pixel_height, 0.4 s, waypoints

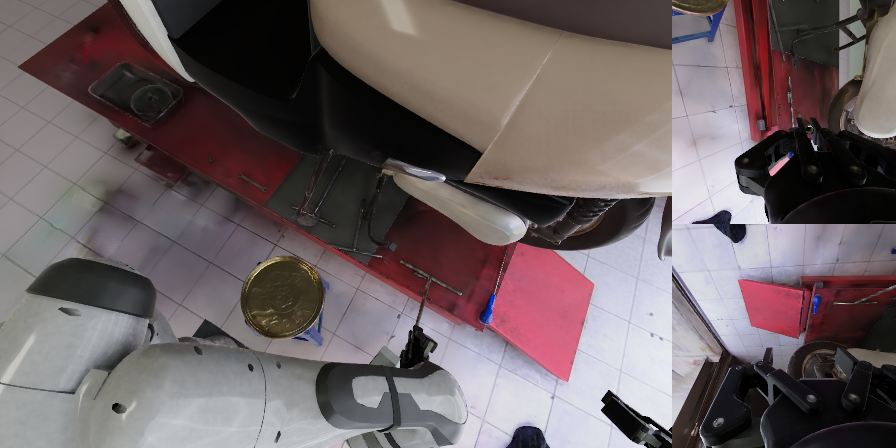R 467 566 -79, 25 88 41, -85 -1 53, 89. L 182 762 54, 24 66 71, 42 -73 53, 15. Camera 1296, 0 92 39, 100 0 0

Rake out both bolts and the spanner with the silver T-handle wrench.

L424315543505498499485
